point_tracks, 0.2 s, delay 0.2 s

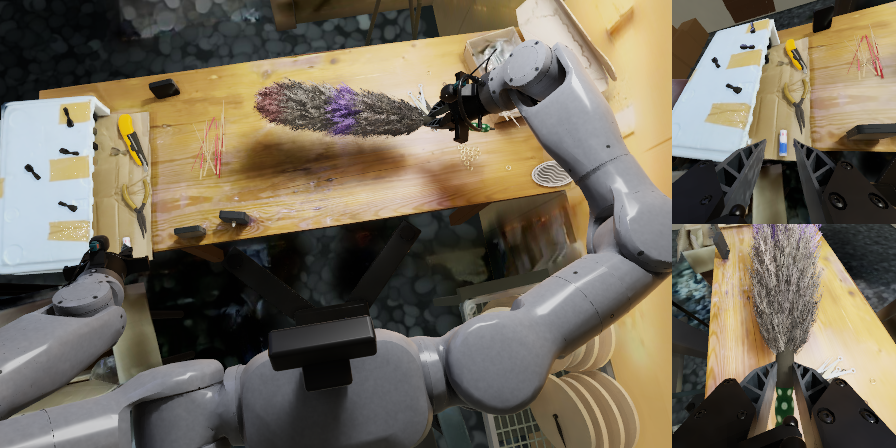R 197 -217 933, -57 12 82, 8 -98 20, 13. L -444 53 894, -29 -37 88, 96 -12 27, 31. Camera 1287, 0 -19 -98
0: (476.1, 101.5, 0.835)
1: (428.9, 128.5, 0.930)
2: (429.5, 113.8, 0.937)
10: (106.1, 279.0, 0.788)
11: (129.6, 248.7, 0.901)
12: (102.0, 252.2, 0.887)

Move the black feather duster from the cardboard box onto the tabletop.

0: (407.6, 97.4, 0.851)
1: (371.4, 132.6, 0.941)
2: (368.4, 124.2, 0.945)
10: (106.2, 279.0, 0.788)
11: (129.9, 248.7, 0.901)
12: (101.7, 252.2, 0.887)
